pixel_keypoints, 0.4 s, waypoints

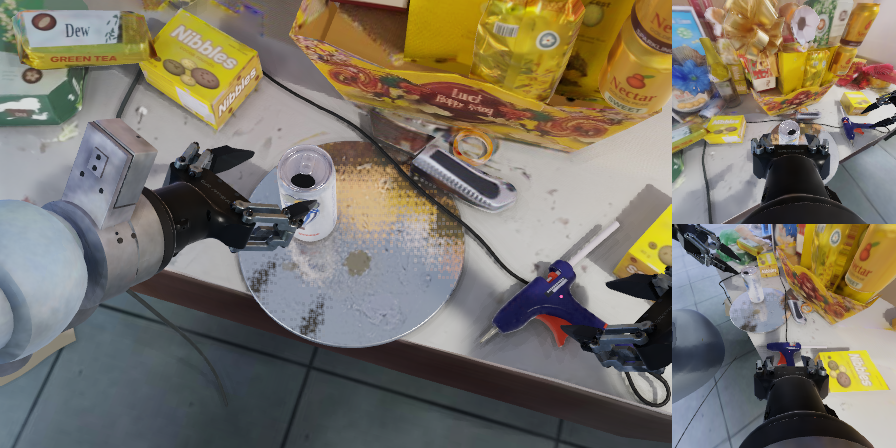R 244 80 675, -36 -1 93, 75 -59 29, 65. L -52 -43 665, 51 -26 82, 76 58 -29, 80. Camera 710, -1 -45 -89

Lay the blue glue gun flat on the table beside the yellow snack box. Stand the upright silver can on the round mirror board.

R871640441736660449800569453 L333479433472481440387383446
